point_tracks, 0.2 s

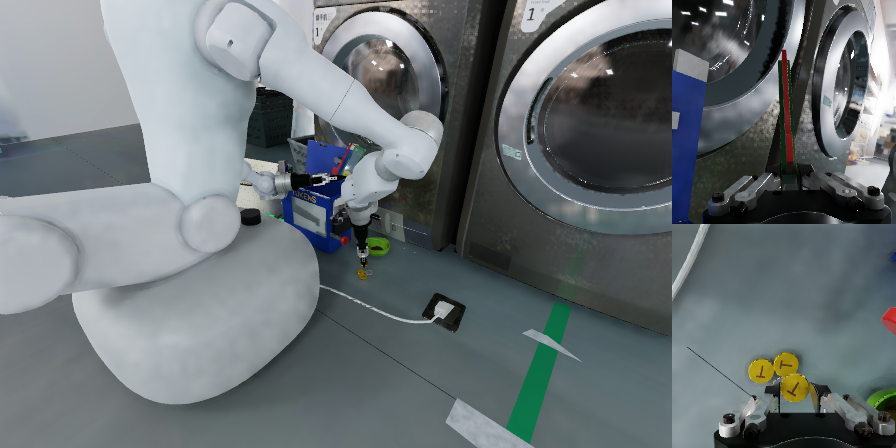R 97 133 1156, 11 78 61, -1 -61 79, 27. L 31 -165 1152, 98 -6 -17, -15 24 -96, 13. Camera 728, 0 -87 -49
0: (361.3, 235.7, 1.082)
1: (364.1, 266.5, 1.137)
2: (363.1, 257.1, 1.174)
10: (311.6, 179.8, 1.173)
11: (344.2, 177.4, 1.136)
12: (345.4, 176.4, 1.168)

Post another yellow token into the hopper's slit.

0: (362.5, 238.4, 1.059)
1: (368.0, 266.1, 1.127)
2: (364.6, 257.2, 1.157)
10: (311.6, 179.8, 1.173)
11: (344.4, 177.2, 1.143)
12: (345.1, 176.7, 1.162)
